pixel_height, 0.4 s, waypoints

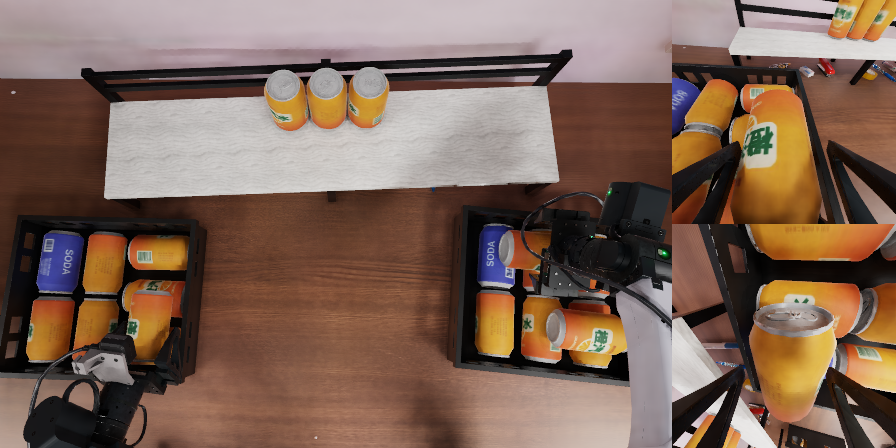R 329 730 99, -12 97 22, -9 21 -97, 86. L -317 740 -34, 14 47 87, 99 -11 -10, 88. Camera 849, -1 98 19, 100 1 0

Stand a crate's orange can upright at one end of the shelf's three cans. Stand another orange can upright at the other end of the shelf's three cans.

R538251106496501499458 L148331105498497502457
